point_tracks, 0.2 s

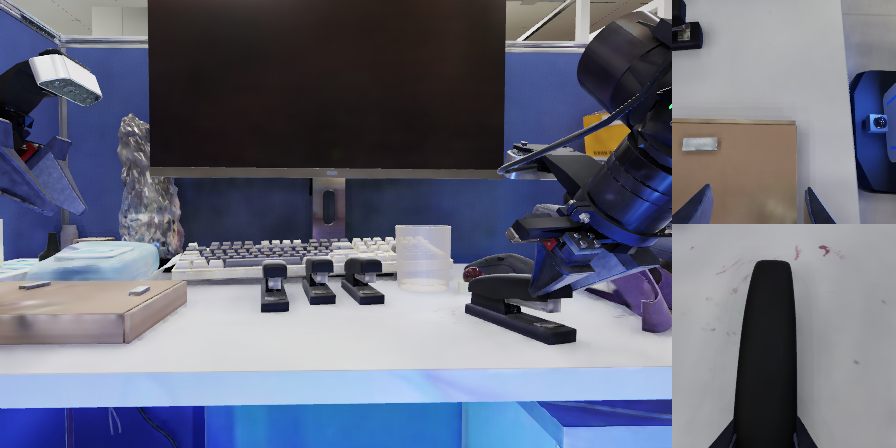R 191 56 394, -22 69 69, 94 -3 33, 27. L -246 -17 394, 70 71 4, 3 2 -100, 46. Camera 117, 0 -100 -4
0: (645.3, 185.2, 0.312)
1: (529.9, 288.9, 0.387)
2: (571.4, 285.0, 0.402)
10: (-39.9, 107.6, 0.389)
11: (35.1, 204.4, 0.361)
12: (79.3, 206.1, 0.427)

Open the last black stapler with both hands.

0: (638.3, 185.2, 0.312)
1: (527.6, 289.0, 0.385)
2: (543.2, 286.8, 0.394)
10: (-39.9, 107.9, 0.389)
11: (35.1, 204.7, 0.361)
12: (79.4, 206.4, 0.427)
